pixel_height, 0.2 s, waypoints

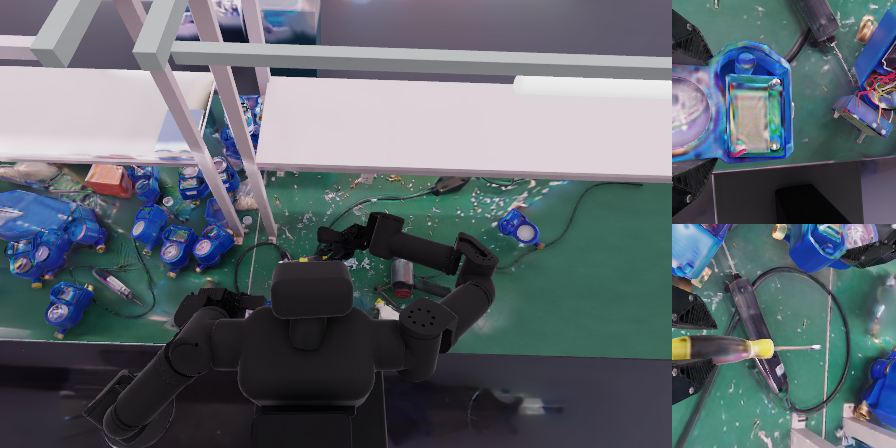R -32 1218 492, -56 82 -4, -6 1 100, 26. L -248 1270 294, 32 95 -2, -6 0 -100, 77. Camera 1355, 2 89 46, 100 -2 0

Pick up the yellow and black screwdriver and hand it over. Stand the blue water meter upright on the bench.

R321259137500500500474 L256318087500501499459
